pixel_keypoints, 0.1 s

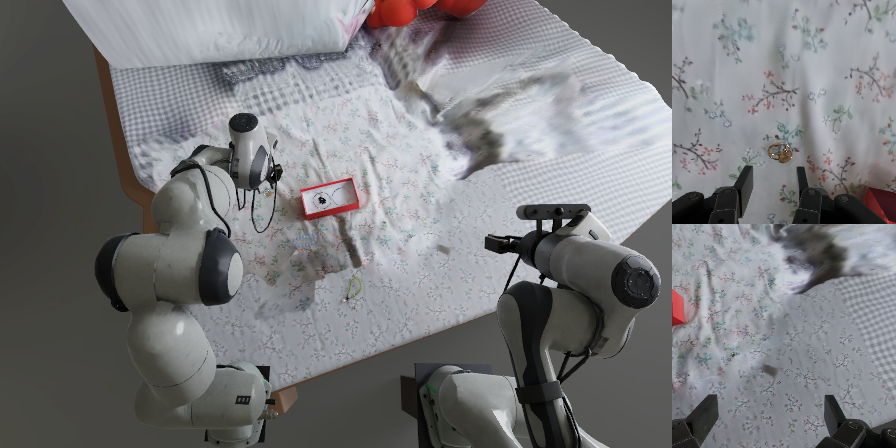R 393 32 845, -1 -13 99, 100 -2 1, 88. L -232 -119 1218, -2 35 94, 92 -36 16, 40. Camera 1190, 2 -35 -94

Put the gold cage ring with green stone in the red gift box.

L424417500440439501420449500
